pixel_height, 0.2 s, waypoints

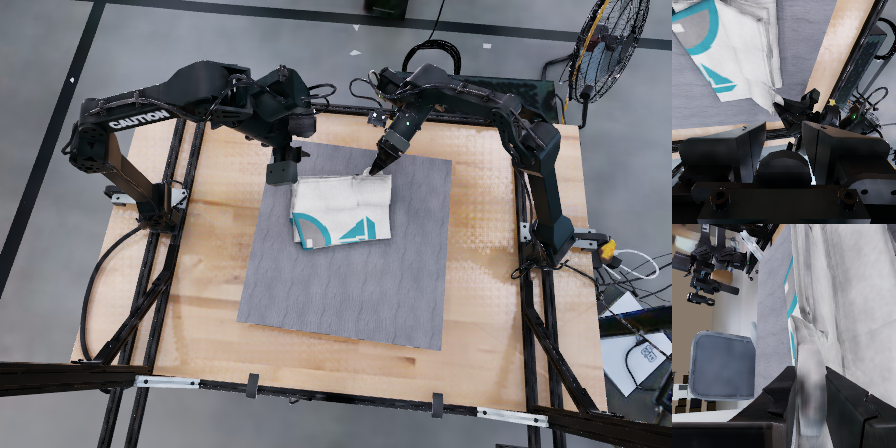R 96 859 416, -58 39 -72, 4 89 45, 12. L -49 708 396, 50 85 17, -1 -19 98, 31. Camera 1022, 1 95 32, 100 -1 0

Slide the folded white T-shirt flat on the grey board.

R373171160499500500488 L305145313500500500501
